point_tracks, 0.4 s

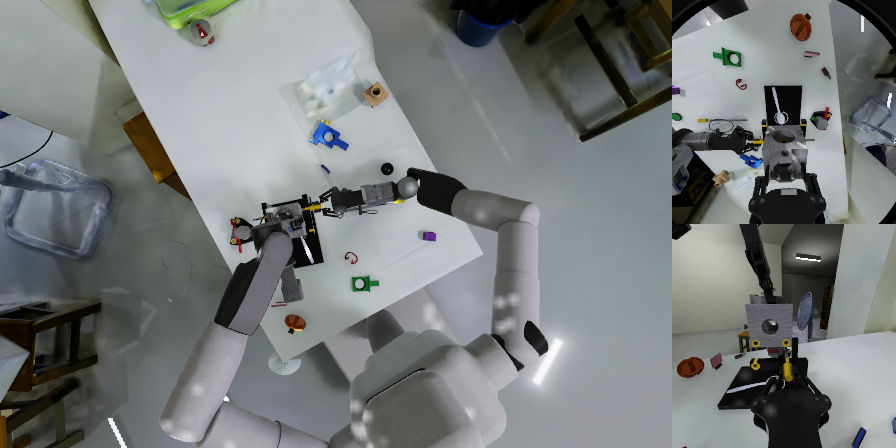R -53 -48 1206, -98 20 0, -20 -98 6, 15. L -130 -4 1075, -5 -19 98, -98 21 -1, 56. Camera 1318, -1 -5 -100
0: (359.1, 198.1, 1.207)
1: (318.5, 212.9, 1.205)
2: (316.0, 200.9, 1.207)
10: (280.3, 232.3, 0.957)
11: (269.3, 225.6, 1.075)
12: (299.0, 219.2, 1.075)

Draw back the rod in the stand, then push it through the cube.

0: (364.2, 197.0, 1.207)
1: (323.0, 209.2, 1.206)
2: (321.6, 202.3, 1.207)
10: (280.2, 232.3, 0.957)
11: (277.3, 223.9, 1.075)
12: (290.9, 220.9, 1.075)
